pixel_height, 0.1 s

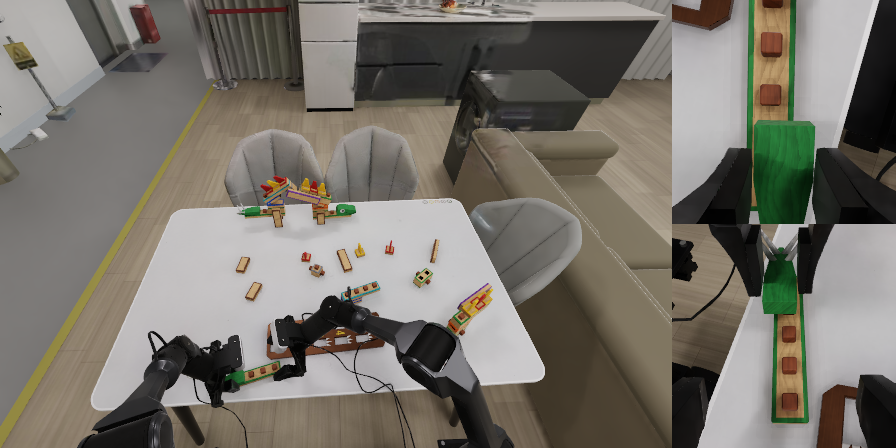R -156 816 293, -72 64 -27, -31 5 95, 80. L -269 855 254, 30 95 6, 29 -3 -96, 31. Camera 907, 0 72 69, 100 0 0

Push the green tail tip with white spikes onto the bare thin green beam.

R276358091500500500501 L232377049502499503469
